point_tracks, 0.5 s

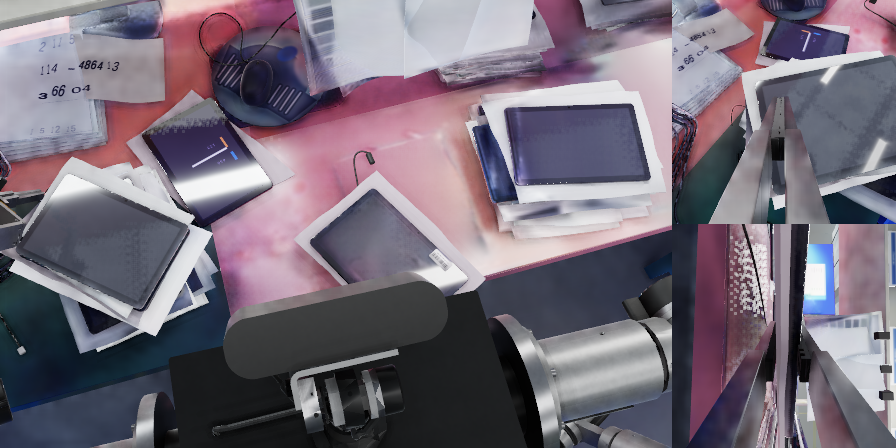R 154 129 1226, -65 -70 31, 0 -40 -92, 12. L -476 -45 1122, 39 -17 91, 80 55 -24, 0. Camera 1231, 0 -40 -92
0: (474.0, 350.6, 1.189)
1: (424.1, 301.1, 1.241)
2: (426.2, 295.5, 1.212)
10: (-29.8, 206.6, 1.013)
11: (39.5, 198.8, 1.119)
12: (30.7, 192.0, 1.124)

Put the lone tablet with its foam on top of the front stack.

0: (453.0, 330.7, 1.089)
1: (396.6, 279.6, 1.134)
2: (397.5, 275.4, 1.115)
10: (-29.9, 206.5, 1.013)
11: (39.4, 198.8, 1.119)
12: (30.6, 191.9, 1.124)
